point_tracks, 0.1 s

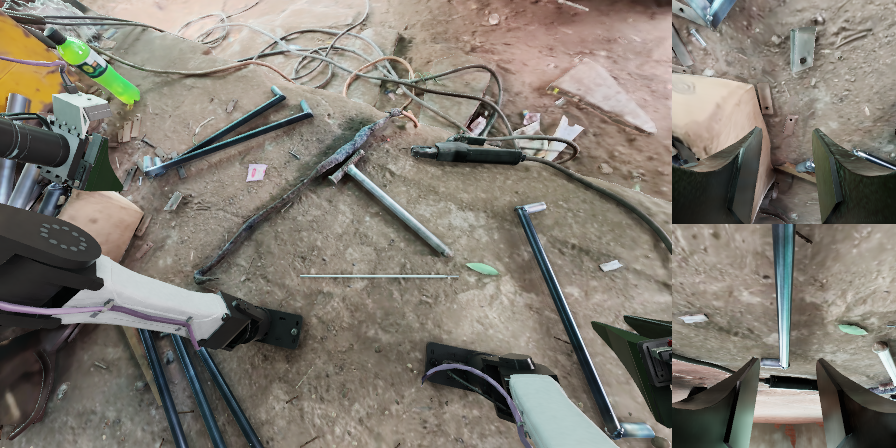R 430 159 356, 6 11 99, -98 19 4, 46. L -462 -89 477, 14 0 99, 90 41 -13, 41. Camera 551, -11 -30 -95
0: (755.3, 369.1, 0.237)
1: (642.8, 325.3, 0.355)
2: (597.7, 332.9, 0.358)
10: (21.4, 165.9, 0.358)
11: (119.8, 186.1, 0.473)
12: (96.6, 174.6, 0.481)

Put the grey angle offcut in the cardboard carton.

0: (755.3, 369.1, 0.237)
1: (642.6, 325.3, 0.355)
2: (597.9, 332.8, 0.358)
10: (67.7, 172.9, 0.412)
11: (148.7, 190.6, 0.522)
12: (129.2, 180.9, 0.536)
